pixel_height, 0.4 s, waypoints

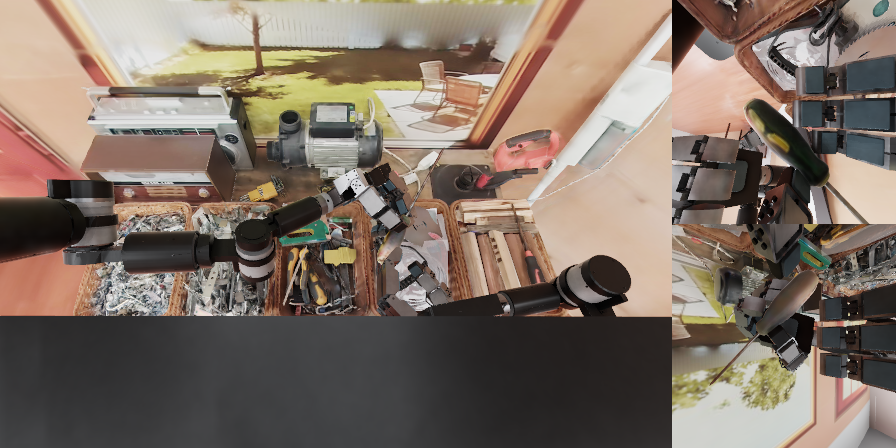R 141 605 216, -23 6 97, 75 65 14, 51, tips -112 -61 134, -114 -118 133, -90 -138 134, -67 -158 127. L 142 585 290, 52 32 -80, 35 77 53, 10, tips -114 71 126, -103 105 124, -63 101 116, -41 120 109. Base. Head 0 63. Camera 864, 1 89 45, 100 -1 0

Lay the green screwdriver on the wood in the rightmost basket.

R402266261501499500499t500500500i500500500m500500500r500501500 L404227281499499500499t500500500i500500500m500500500r500501500 B500500500
